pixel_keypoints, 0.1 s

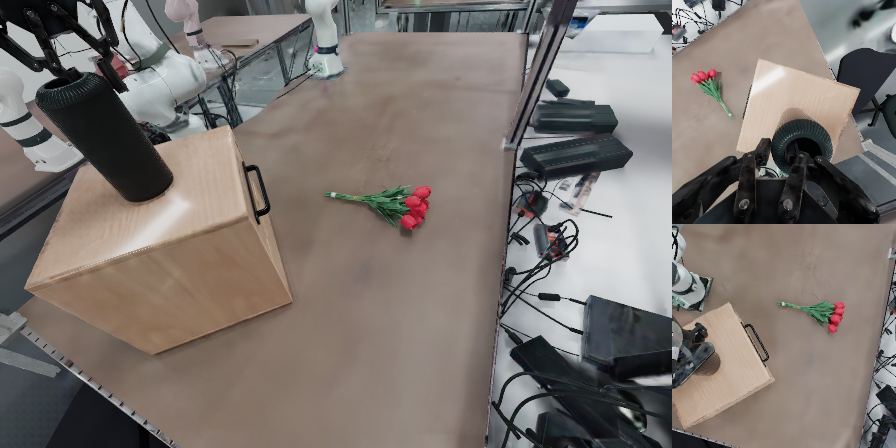R -357 -208 435, 15 64 76, -79 54 -30, 23. Camera 652, -12 -66 -74

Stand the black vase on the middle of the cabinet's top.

R196155504276297495262304510
